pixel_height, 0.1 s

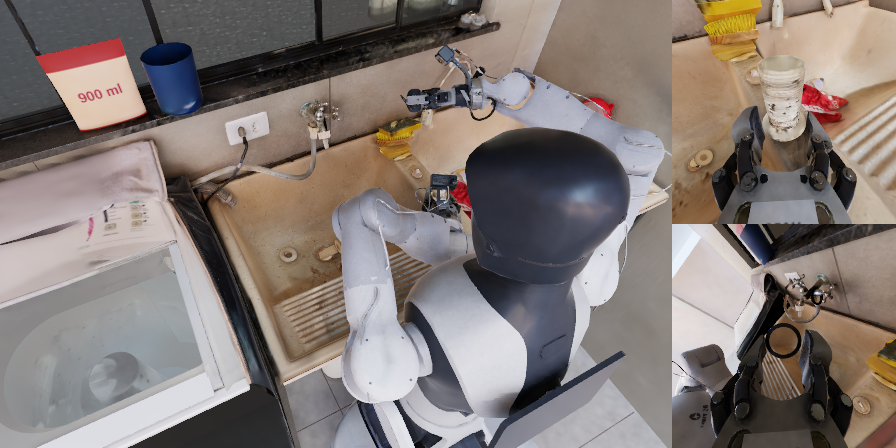R 188 692 950, -99 14 3, 11 60 79, 47. L 304 967 876, 7 26 96, 100 -2 -7, 60. Camera 1261, 0 78 62, 100 0 0

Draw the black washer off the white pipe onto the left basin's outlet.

R409101569500500500489 L438197287500500501459
